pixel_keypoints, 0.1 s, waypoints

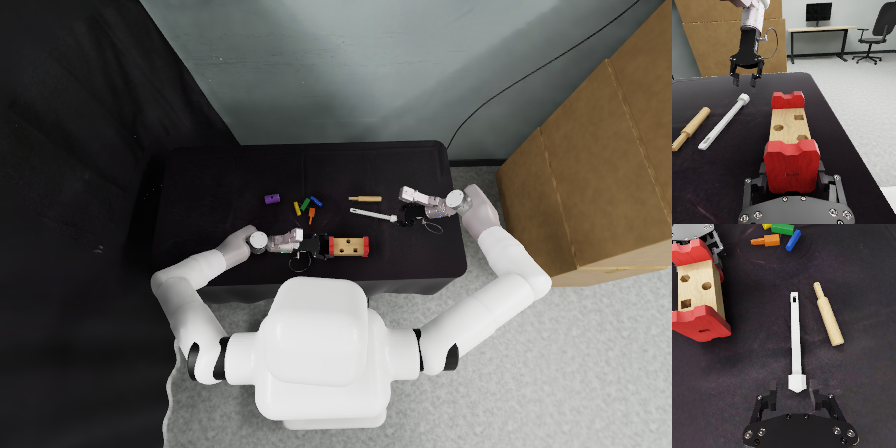R 236 -28 1209, -62 14 77, 22 -91 34, 42. L -25 85 1191, 96 8 25, 1 94 -34, 60. Camera 1189, 1 -35 -94

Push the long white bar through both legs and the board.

R589479499562496503565478499 L461532500493542506493527494
